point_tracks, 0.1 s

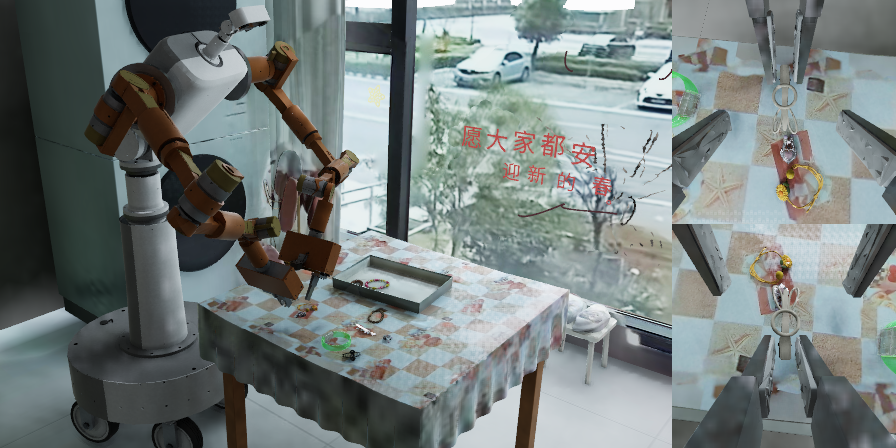R -132 200 1801, 30 65 70, 82 20 -54, 12. L -104 179 1834, -31 95 -11, -81 -20 55, 70. Camera 881, 0 -94 -34
0: (268.0, 273.5, 1.717)
1: (280.3, 299.6, 1.809)
2: (289.8, 302.8, 1.792)
10: (310.8, 248.5, 1.848)
11: (283.5, 287.3, 1.859)
12: (310.3, 295.9, 1.810)

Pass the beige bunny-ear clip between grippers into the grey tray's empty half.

0: (268.7, 272.9, 1.719)
1: (281.7, 299.2, 1.810)
2: (290.0, 301.9, 1.795)
10: (310.1, 250.0, 1.847)
11: (283.6, 289.0, 1.857)
12: (308.5, 297.2, 1.810)
